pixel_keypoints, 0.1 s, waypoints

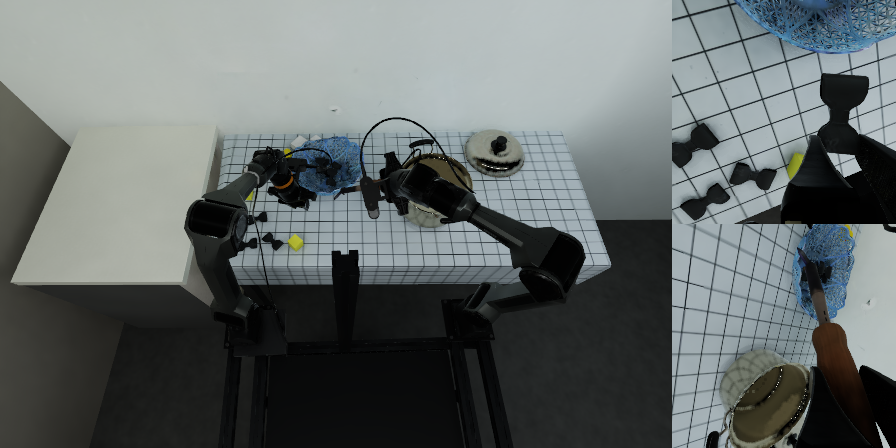R 123 -99 861, -18 -12 98, -26 -95 -17, 30. L -105 -58 1040, 26 40 88, 93 14 -34, 32. Camera 1008, -2 -46 -89

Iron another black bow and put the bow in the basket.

R551421521535429514533417520 L450436499470470500464467491
